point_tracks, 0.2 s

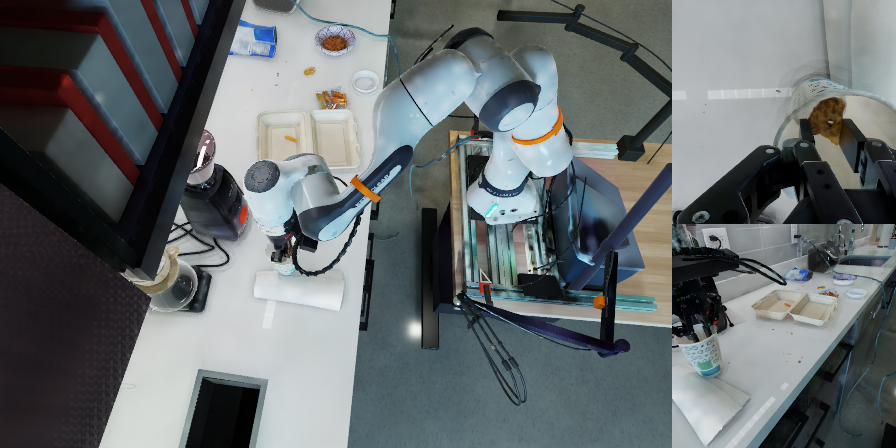R -127 66 1107, 3 45 89, -16 88 -44, 27. Camera 1114, -1 -45 -89
0: (279.9, 229.1, 1.000)
1: (288.7, 241.2, 1.117)
2: (284.8, 257.9, 1.097)

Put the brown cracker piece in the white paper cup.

0: (278.5, 232.4, 1.003)
1: (286.4, 244.5, 1.121)
2: (282.4, 261.0, 1.100)
